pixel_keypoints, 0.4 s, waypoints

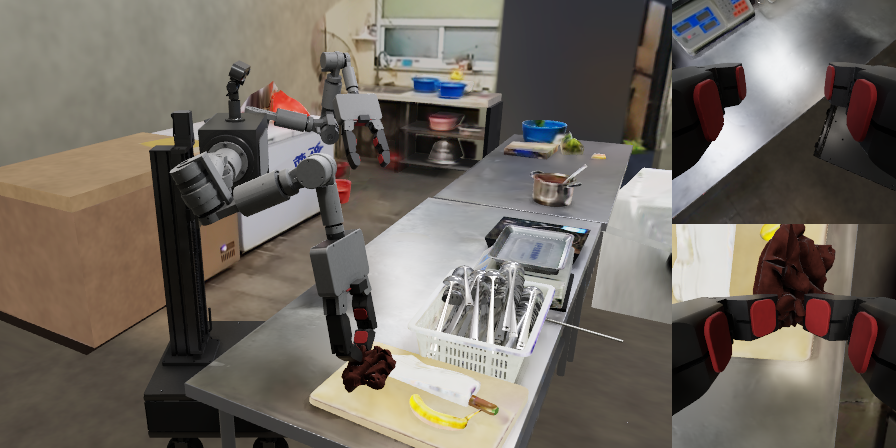R 55 308 1389, 19 97 16, -48 24 -85, 3. L 130 -231 2240, 20 94 -27, -94 11 -33, 106. Base. Camera 900, 0 -94 -34

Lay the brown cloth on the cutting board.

R515628502525697500522701504 L527367500520411501548407499 B500500500
